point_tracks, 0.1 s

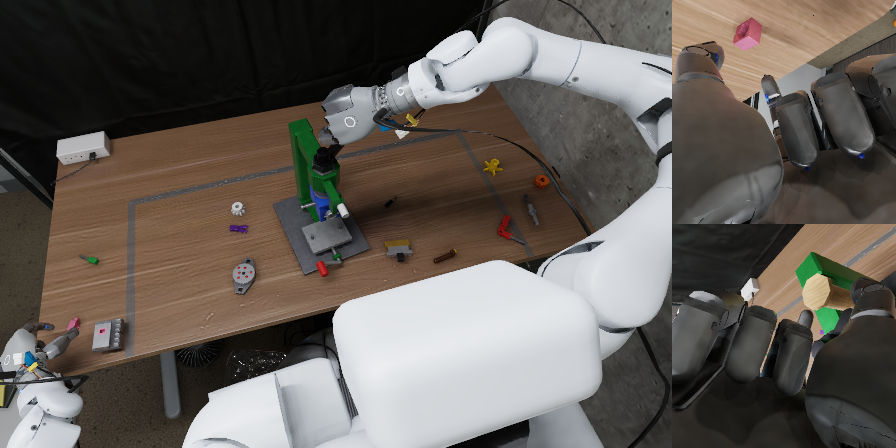R 10 -200 846, -19 -36 91, 97 -20 12, 43, tips -66 -136 234, -62 -190 234, -30 -144 134, -9 -147 131, 10 -154 122. L -622 244 956, 5 5 100, -100 -8 6, 41, tips -63 143 225, -64 196 226, -30 153 127, -9 155 124, 10 161 115. Camera 993, 0 -54 -84
0: (354.2, 134.3, 0.736)
1: (325.5, 127.1, 0.842)
2: (356.0, 121.7, 0.850)
3: (-0.066, -0.136, 0.234)
4: (-0.062, -0.190, 0.234)
5: (-0.030, -0.144, 0.134)
6: (-0.009, -0.147, 0.131)
7: (0.010, -0.154, 0.122)
10: (19.8, 343.6, 0.837)
11: (49.5, 329.9, 0.958)
12: (75.1, 332.5, 0.955)
13: (-0.063, 0.143, 0.225)
14: (-0.064, 0.196, 0.226)
15: (-0.030, 0.153, 0.127)
16: (-0.009, 0.155, 0.124)
17: (0.010, 0.161, 0.115)

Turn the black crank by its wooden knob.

0: (353.0, 133.4, 0.742)
1: (324.0, 126.5, 0.847)
2: (355.4, 120.9, 0.855)
10: (19.7, 343.7, 0.837)
11: (49.5, 330.0, 0.958)
12: (74.9, 332.5, 0.955)
